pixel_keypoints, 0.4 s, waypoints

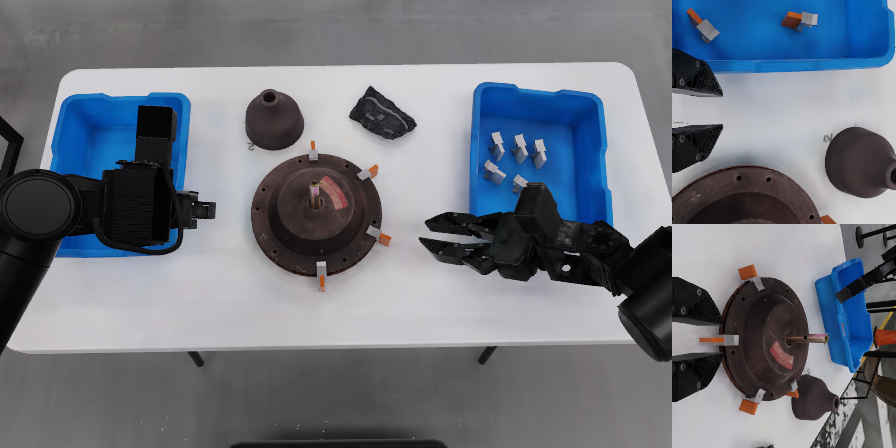R 149 17 781, -76 -10 64, 40 -85 34, 25. L -228 -24 821, 3 -2 100, 100 6 -3, 25. Camera 864, 0 -38 -93

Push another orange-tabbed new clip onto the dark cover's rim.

R671532500591537499601496501 L272416549321427541293423542
